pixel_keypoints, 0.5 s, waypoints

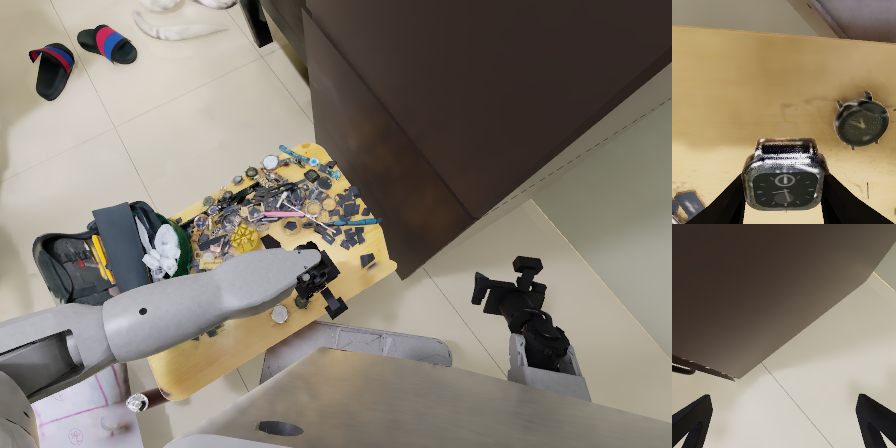R 367 125 751, 10 -40 91, 99 13 -5, 89. L -50 137 820, 0 29 96, -82 55 -17, 44. Base. Head 9 72. Camera 878, 0 -32 -95

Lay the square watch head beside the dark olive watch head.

R682633500 L482580542475600536493581535 B500500500
